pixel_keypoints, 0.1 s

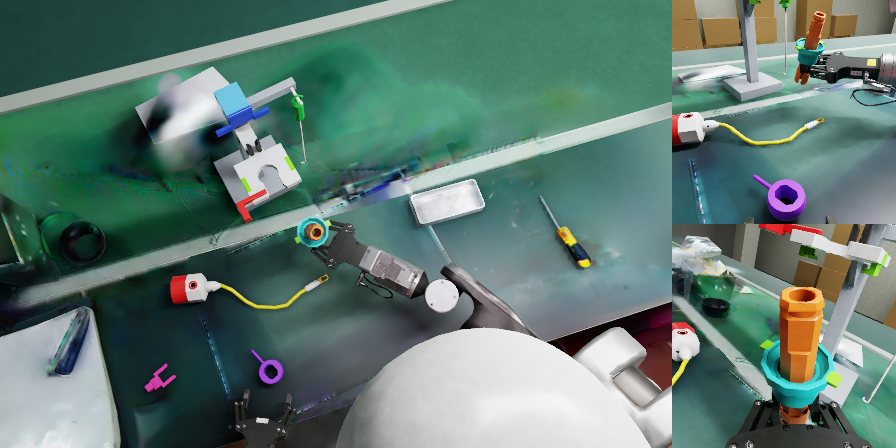R -39 18 998, -88 -44 19, 45 -89 6, 26. L -125 319 970, 10 -77 64, 100 9 -4, 69. Camera 1059, 0 -32 -95

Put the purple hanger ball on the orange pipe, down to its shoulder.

R536558500477522501482507499 L421848513458752512408745512
